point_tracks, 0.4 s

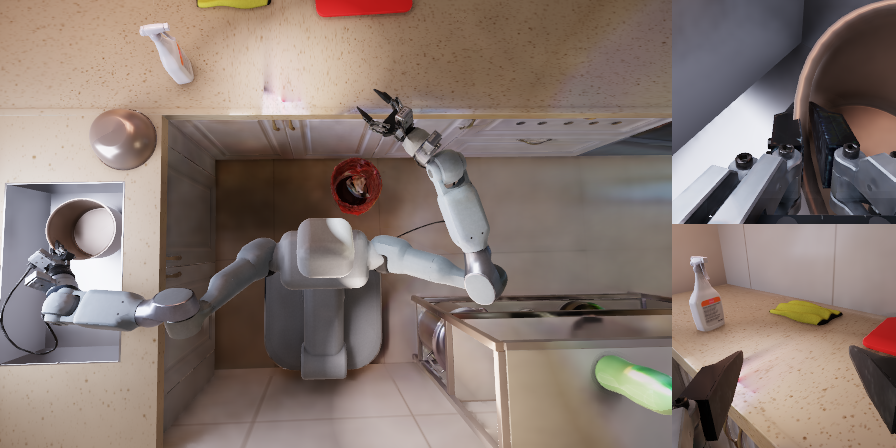R 90 -354 980, -73 -67 11, 68 -73 9, 71. L -924 63 1136, -56 -57 60, 75 -66 8, 8. Camera 1942, 4 -8 -100
0: (399.1, 126.9, 0.967)
1: (356.7, 111.1, 0.976)
2: (378.1, 88.8, 0.984)
10: (59.4, 266.5, 1.065)
11: (59.9, 240.2, 1.137)
12: (52.9, 245.9, 1.135)

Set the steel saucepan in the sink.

0: (399.1, 127.0, 0.967)
1: (356.7, 111.0, 0.976)
2: (378.0, 89.0, 0.984)
10: (65.4, 266.0, 1.089)
11: (64.7, 241.2, 1.162)
12: (59.8, 245.1, 1.160)
